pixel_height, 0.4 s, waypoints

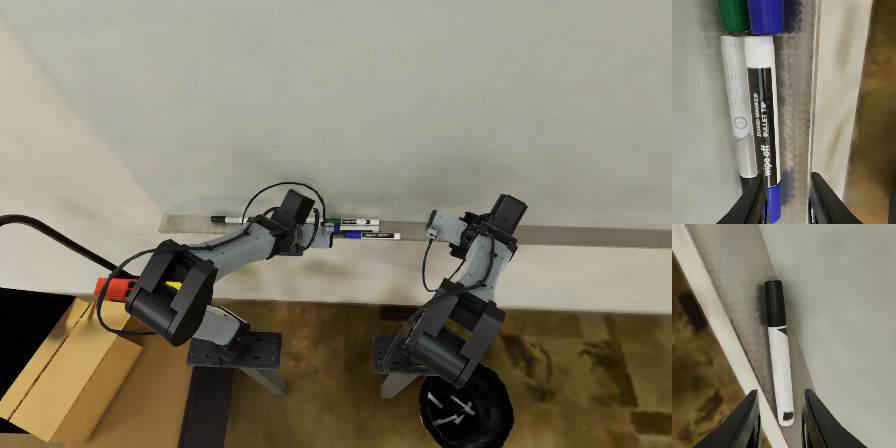R 279 879 437, -7 82 56, 34 -51 79, 25. L -115 924 466, 5 87 50, -4 50 -87, 25. Camera 965, -1 88 47, 100 1 0

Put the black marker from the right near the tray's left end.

R456235062497491492499 L295228044502498502499
